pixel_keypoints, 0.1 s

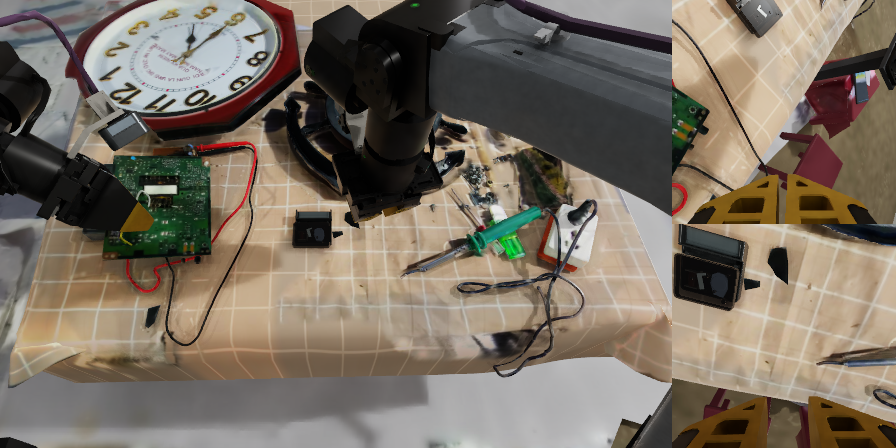R 49 -19 492, -4 44 90, 96 -23 15, 16. L -218 -6 451, 71 45 55, 52 19 -83, 0. Camera 550, 0 -49 -87

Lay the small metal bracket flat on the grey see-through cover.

R558388493529484493554475492 L187407500
